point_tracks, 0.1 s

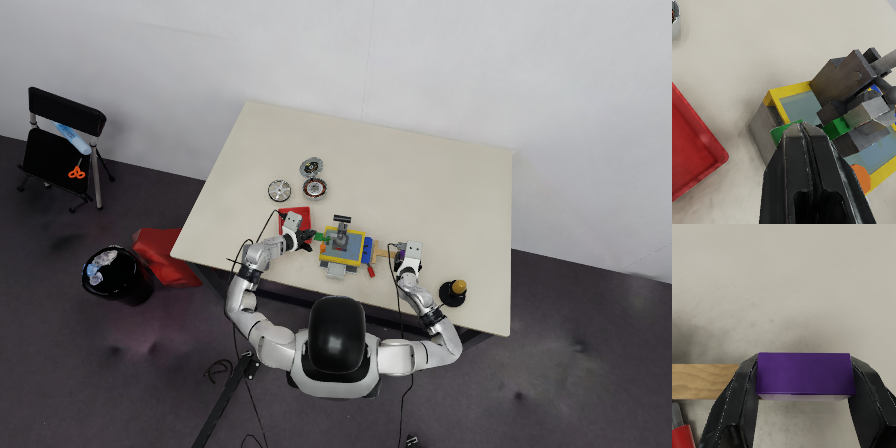R 232 99 1201, 15 -51 85, 98 17 -7, 50. L -72 26 1180, 68 -26 69, 73 33 -60, 0. Camera 1193, 2 -48 -88
0: (407.8, 277.8, 1.100)
1: (396.7, 252.5, 1.204)
2: (418.1, 256.3, 1.199)
10: (284.3, 243.1, 1.097)
11: (315.5, 233.2, 1.174)
12: (311.2, 231.0, 1.186)

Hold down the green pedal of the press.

0: (404.2, 277.1, 1.100)
1: (399.7, 253.0, 1.203)
2: (408.2, 254.5, 1.201)
